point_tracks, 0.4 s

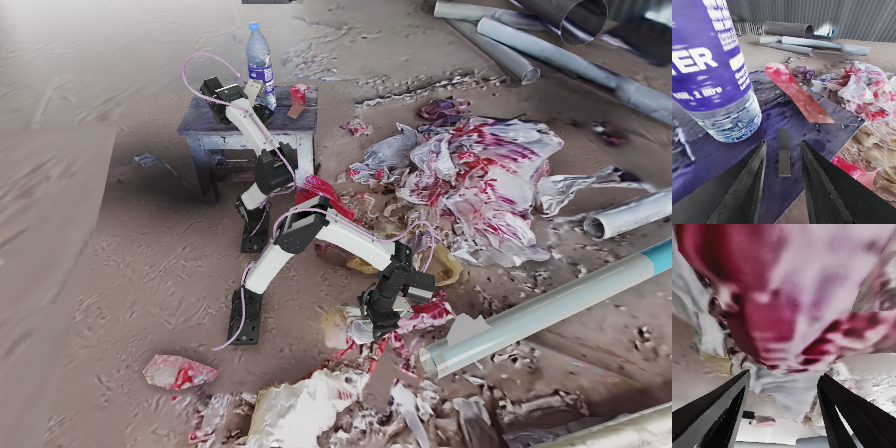R 93 271 1220, -23 78 59, 38 63 -68, 66. L -220 -354 1456, 56 -23 80, 80 41 -44, 34. Camera 1075, -1 -74 -67
0: (384.8, 295.7, 1.149)
1: (364.4, 314.6, 1.249)
2: (378.5, 339.9, 1.191)
10: (238.1, 112.8, 1.360)
11: (272.2, 114.0, 1.444)
12: (259.7, 108.9, 1.468)

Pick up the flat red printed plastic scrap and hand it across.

0: (385.4, 292.0, 1.141)
1: (366.7, 312.7, 1.238)
2: (378.8, 334.7, 1.187)
10: (238.3, 112.8, 1.359)
11: (272.8, 113.6, 1.441)
12: (260.2, 108.6, 1.466)
